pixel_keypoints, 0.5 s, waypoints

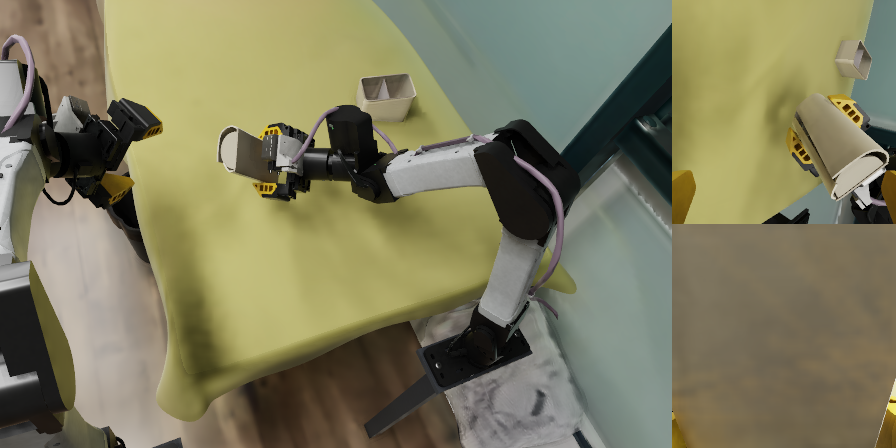R -134 -111 854, -96 -6 29, 8 -100 4, 74. L -292 -101 701, 41 -12 90, 58 -73 -36, 94. Camera 780, 19 -54 -82

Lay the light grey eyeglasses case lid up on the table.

R480404533414429517417356490 L268380602353332559339430565
